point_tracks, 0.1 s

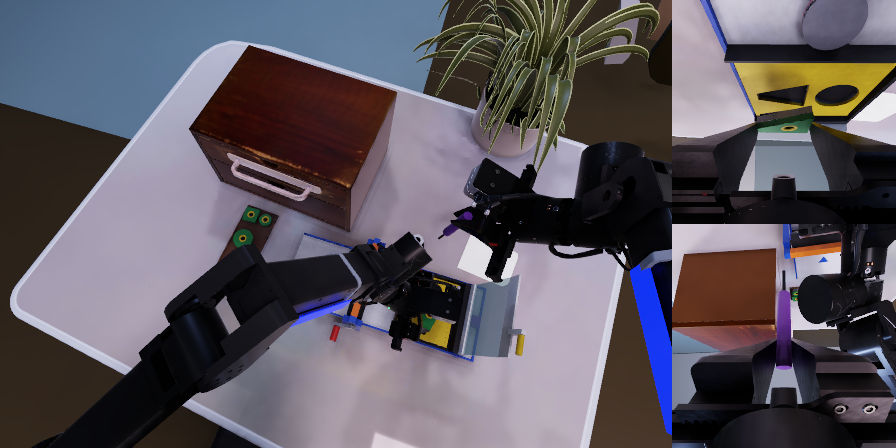R 184 -6 536, -64 -4 77, -46 82 -34, 13. L 175 177 706, 62 48 62, 31 -88 36, 54. Camera 803, -2 -39 -92
0: (549.7, 222.5, 0.444)
1: (464.7, 210.8, 0.542)
2: (457.1, 228.7, 0.531)
10: (393.7, 292.8, 0.631)
11: (430.2, 297.3, 0.719)
12: (421.7, 334.0, 0.692)

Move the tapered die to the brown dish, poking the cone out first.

0: (549.6, 222.3, 0.444)
1: (463.2, 214.2, 0.540)
2: (458.5, 225.2, 0.533)
10: (394.3, 291.8, 0.623)
11: (430.7, 298.8, 0.709)
12: (423.4, 330.7, 0.686)
